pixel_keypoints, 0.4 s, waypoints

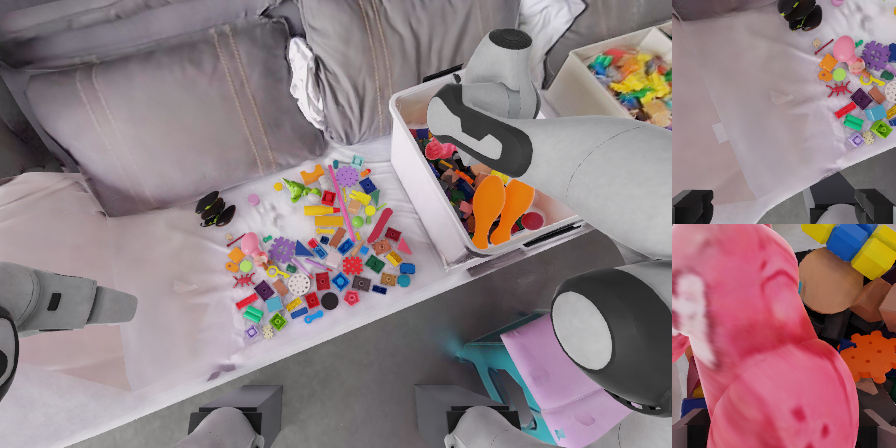R 290 -209 772, 1 35 94, 21 91 -35, 67. L -406 143 510, -1 35 94, 100 3 0, 78. Camera 849, 0 -35 -94

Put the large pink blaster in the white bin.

R632331516610370505615392523
